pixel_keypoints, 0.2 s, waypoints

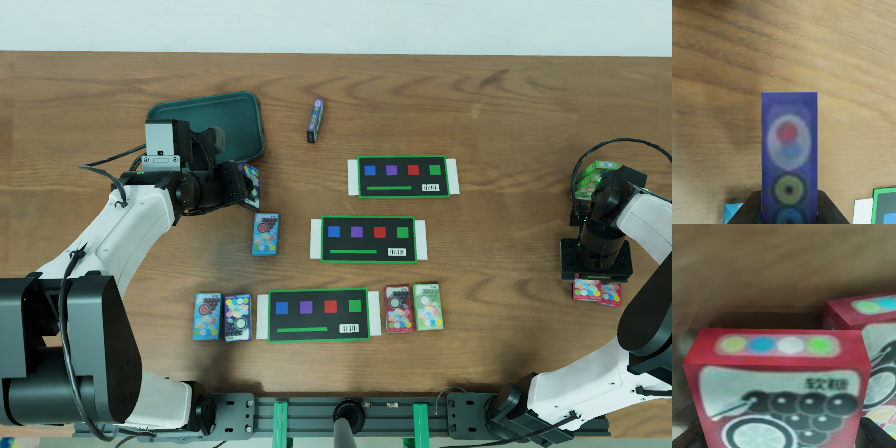R 466 99 793, 31 52 79, 93 2 -38, 50. L -166 -69 772, 40 -13 91, 87 -23 -42, 16. Camera 799, 1 -33 -94

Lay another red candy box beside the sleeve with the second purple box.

R759532500729578499769581502 L373477500430462488419469490
